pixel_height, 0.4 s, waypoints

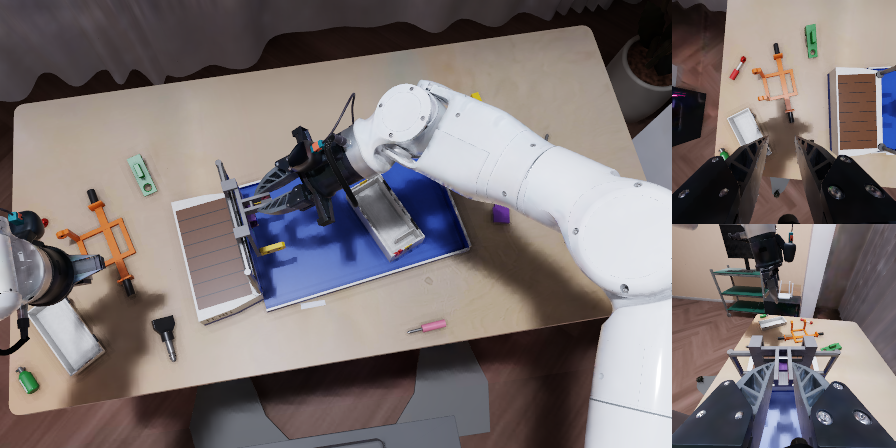R -102 782 298, -82 50 -26, -30 0 96, 20. L -383 814 183, -5 98 19, 97 0 26, 29. Camera 999, 0 95 32, 100 0 0

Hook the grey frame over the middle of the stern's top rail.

R263202214500500500480 L075281185500500500499
